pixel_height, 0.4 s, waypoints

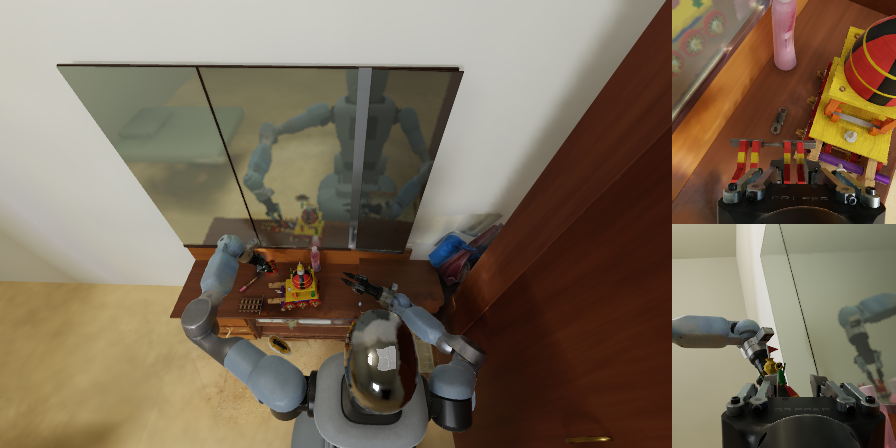R 35 1099 640, -90 -32 32, 26 21 94, 35. L -328 1167 716, 39 91 16, 43 -2 -90, 21. Camera 1340, 0 75 66, 100 0 0

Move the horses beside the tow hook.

R344276241500500500501 L272272079514468483479
